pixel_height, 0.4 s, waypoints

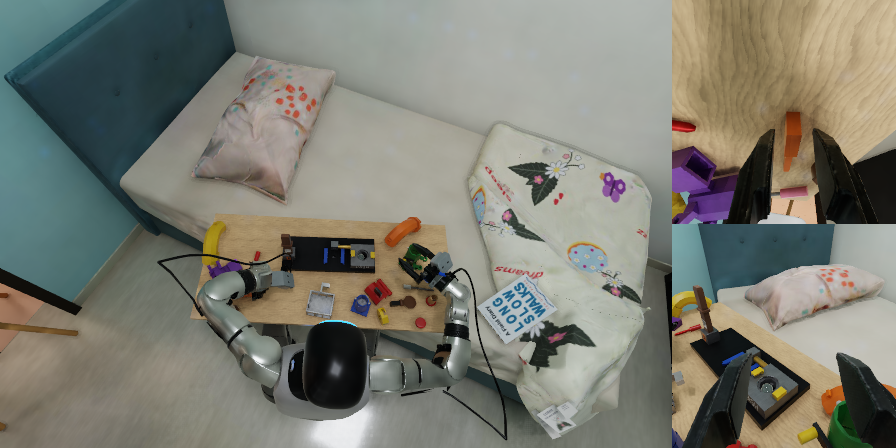R 226 937 425, -70 0 71, 71 0 70, 60. L -228 1113 365, -22 97 -3, 16 1 -99, 27. Camera 1226, 2 87 48, 100 -2 0

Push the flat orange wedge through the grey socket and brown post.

R409254289500500500500 L257293107500500500473
